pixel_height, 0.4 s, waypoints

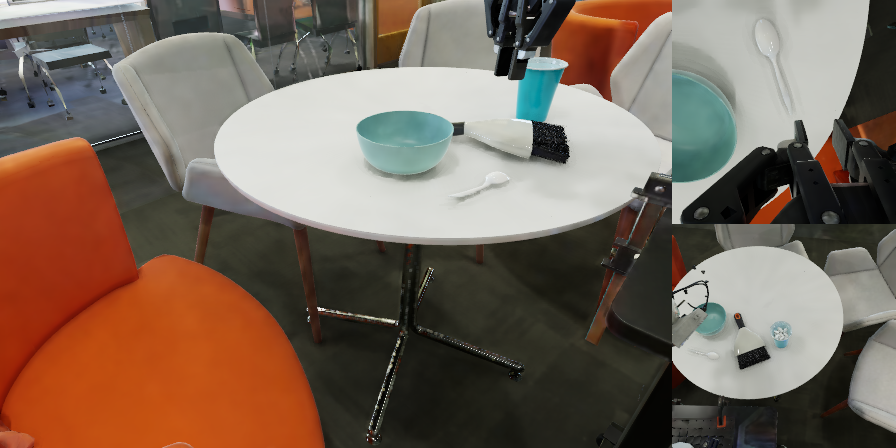R 221 155 579, -7 100 -6, 31 -3 -95, 25. Camera 354, -3 56 83, 100 5 0

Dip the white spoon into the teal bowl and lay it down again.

R467173044508467493501
